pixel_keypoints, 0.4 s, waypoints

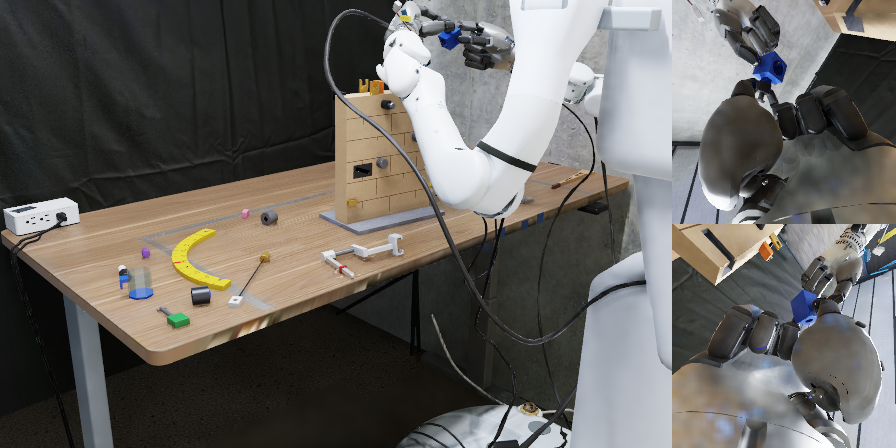R 255 -401 1466, -87 29 -39, 49 45 -75, 28, tips -79 -145 223, -78 -182 224, -38 -138 130, -17 -140 127, 0 -149 119. L 234 -421 1441, 78 7 62, -52 -46 72, 18, tips -52 157 217, -54 184 219, -22 149 125, -2 151 121, 15 158 110. Camera 496, 0 -95 -32

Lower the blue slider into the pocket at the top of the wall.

R661208501608217506627229495t494510502i496490501 L570180499608201495614204504t500499500i500501500l500500500
